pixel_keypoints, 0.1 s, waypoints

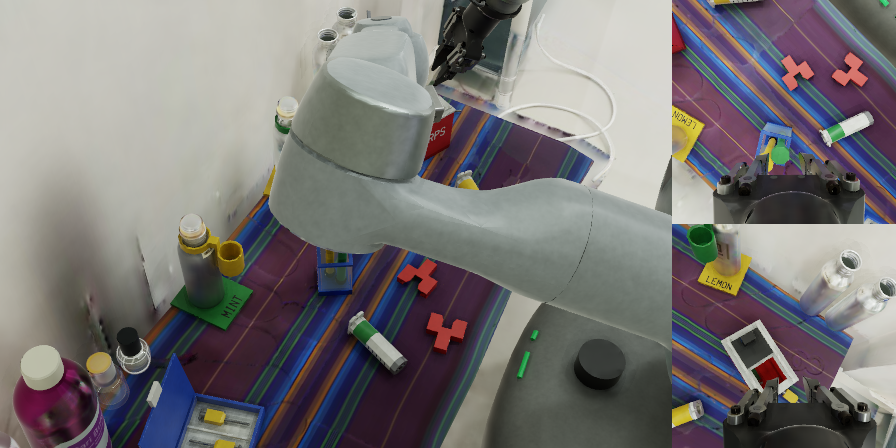R 158 -235 1379, -36 44 82, -6 -89 45, 28. L 21 2 1170, -10 58 81, 31 79 -53, 35. Camera 1068, 0 -62 -78

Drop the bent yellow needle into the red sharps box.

R640197517614293516604253516 L526418500523529499508476501
